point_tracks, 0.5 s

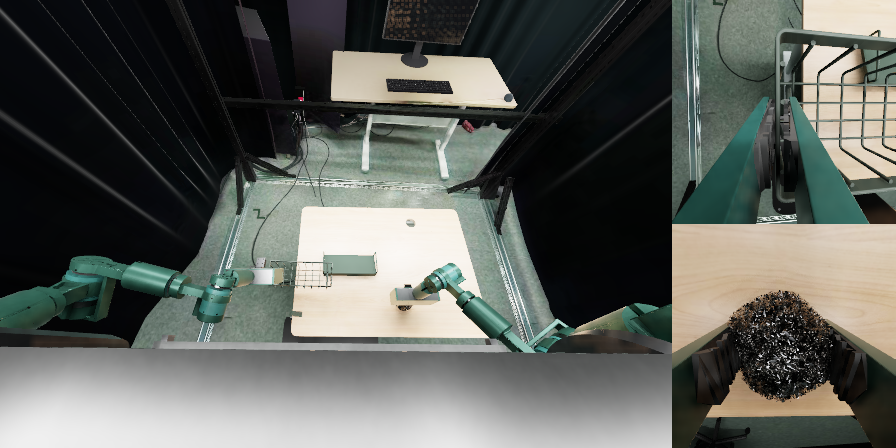R 276 319 924, -2 49 87, 100 1 2, 48. L -238 177 814, 7 16 98, 100 -2 -7, 6. Base. Camera 987, 2 -48 -88
0: (413.5, 296.7, 0.819)
1: (395.8, 303.0, 0.923)
2: (412.6, 302.9, 0.924)
10: (255.0, 275.8, 0.695)
11: (272.7, 273.7, 0.813)
12: (265.5, 273.7, 0.815)
base: (0.000, 0.000, 0.000)

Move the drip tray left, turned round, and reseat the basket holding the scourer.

0: (420.5, 290.7, 0.751)
1: (400.8, 298.0, 0.855)
2: (417.9, 298.0, 0.857)
10: (255.0, 275.9, 0.696)
11: (271.9, 273.8, 0.813)
12: (266.4, 273.8, 0.814)
